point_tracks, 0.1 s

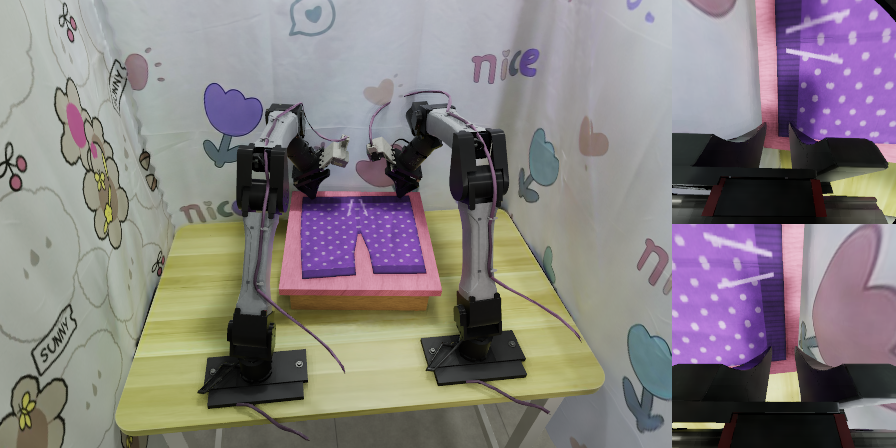R 169 -96 1215, -49 57 66, 1 -76 65, 35. L -60 -93 1216, 50 58 64, -3 75 -66, 36. Camera 841, 0 -76 -65
0: (425.9, 159.7, 1.135)
1: (399.1, 196.1, 1.196)
2: (397.4, 181.8, 1.233)
10: (289.2, 160.1, 1.139)
11: (313.5, 197.1, 1.198)
12: (314.7, 182.7, 1.235)

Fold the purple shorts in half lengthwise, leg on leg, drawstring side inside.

0: (427.3, 157.0, 1.131)
1: (400.3, 193.8, 1.191)
2: (398.6, 179.3, 1.228)
10: (287.9, 157.6, 1.134)
11: (312.1, 195.0, 1.193)
12: (313.2, 180.4, 1.230)
